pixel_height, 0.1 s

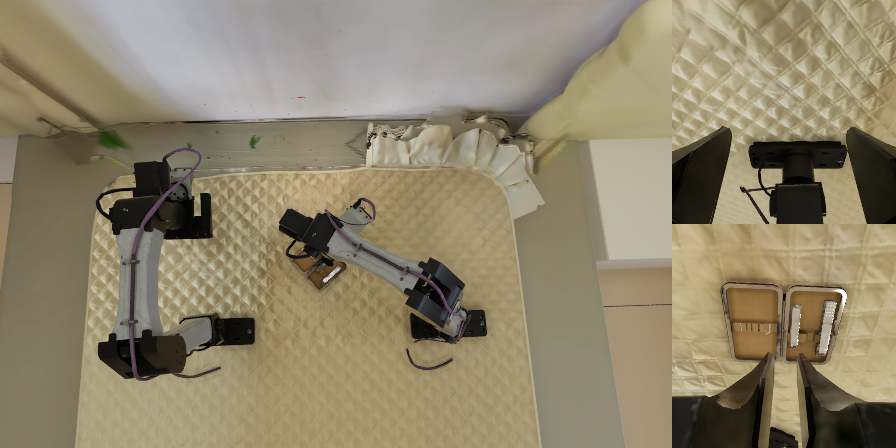R -23 1016 127, 16 98 14, 71 -1 -71, 17. L -345 926 161, 0 98 18, 100 0 3, 86. Camera 1111, 0 98 19, 100 0 0

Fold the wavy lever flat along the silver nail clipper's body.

R336240103522495478506 L191232185500500500501
